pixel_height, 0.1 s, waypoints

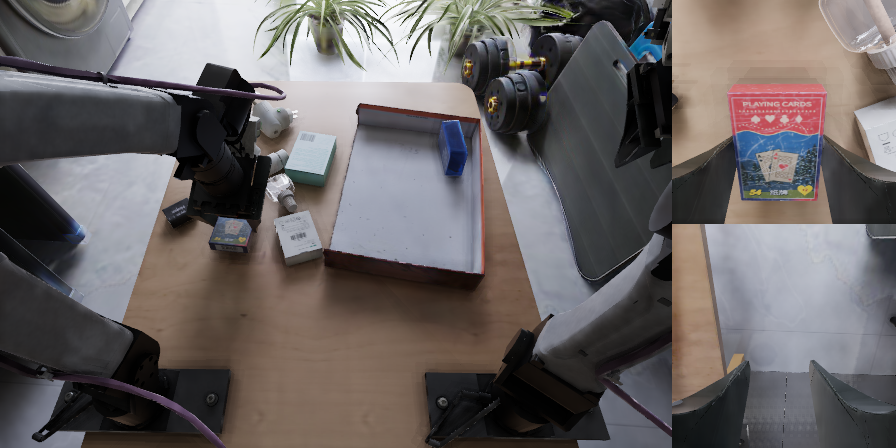R 393 376 373, 0 92 40, 100 0 -1, 44. L -160 517 371, 2 94 34, 99 2 -11, 59. Camera 547, 0 82 58, 100 0 0

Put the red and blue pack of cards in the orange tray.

R640156171500500500501 L242182100505500498459
